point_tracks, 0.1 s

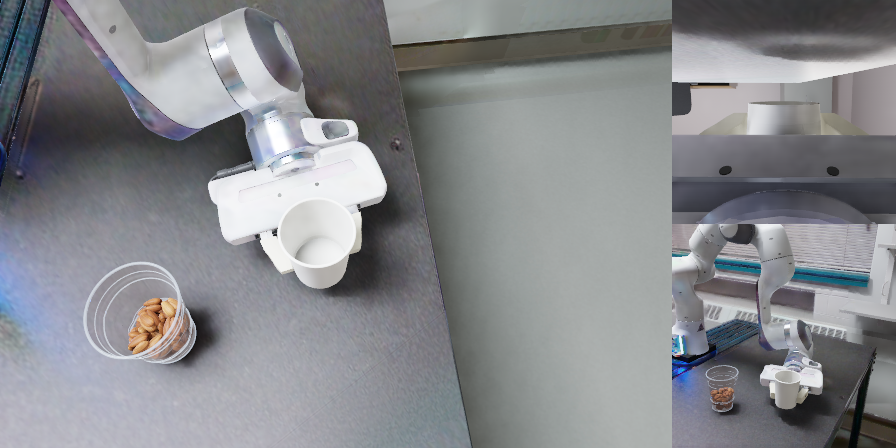R -22 30 558, 30 93 -20, 95 -28 13, 68. Camera 580, 0 -45 -89
0: (288.8, 157.4, 0.582)
1: (281.3, 260.0, 0.552)
2: (352.8, 238.7, 0.564)

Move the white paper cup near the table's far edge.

0: (312.2, 181.7, 0.576)
1: (296.9, 285.7, 0.547)
2: (368.6, 270.5, 0.556)
